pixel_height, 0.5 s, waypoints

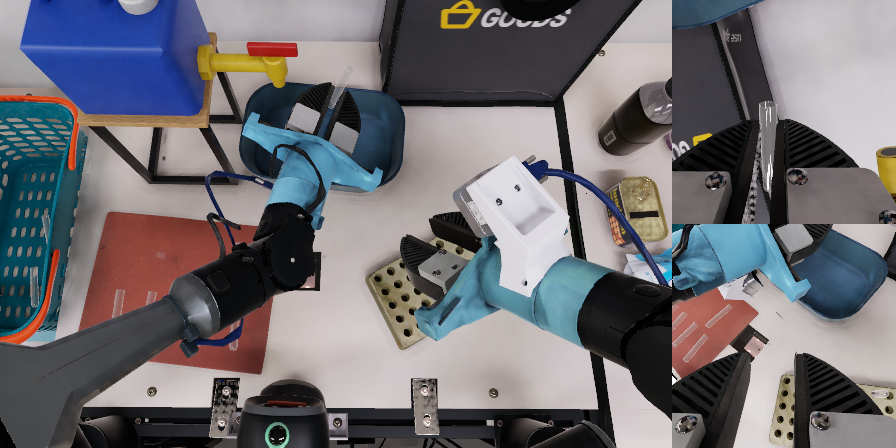R 94 456 117, -51 73 46, 79 17 59, 29. L -1 519 313, 24 28 93, -90 -29 32, 9. Camera 849, 0 96 28, 100 0 0

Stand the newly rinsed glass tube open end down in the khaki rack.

R386221423508484516501 L324138340505524510491
